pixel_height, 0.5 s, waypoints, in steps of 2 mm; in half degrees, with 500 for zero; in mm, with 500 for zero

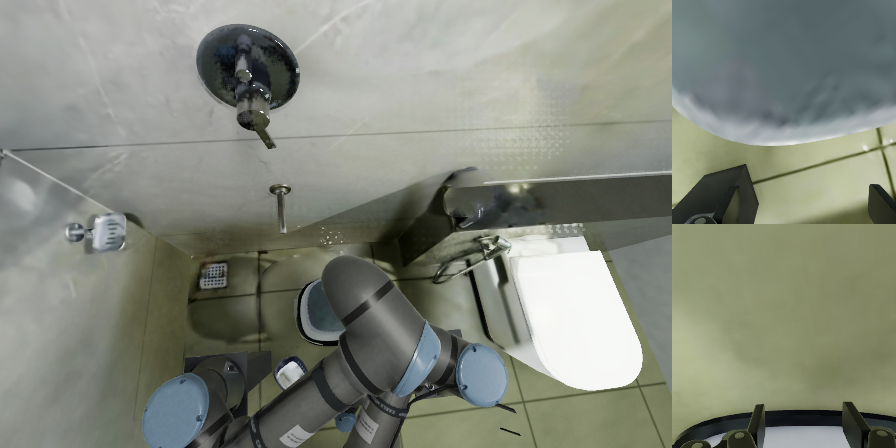R 87 1412 -141, -5 84 54, -100 0 -9, 56. L 219 1169 60, -1 100 -1, 18 1 98, 87. Camera 1457, 6 94 35, 100 -6 0

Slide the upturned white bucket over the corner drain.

R337361023500500500499 L373313140501500499501
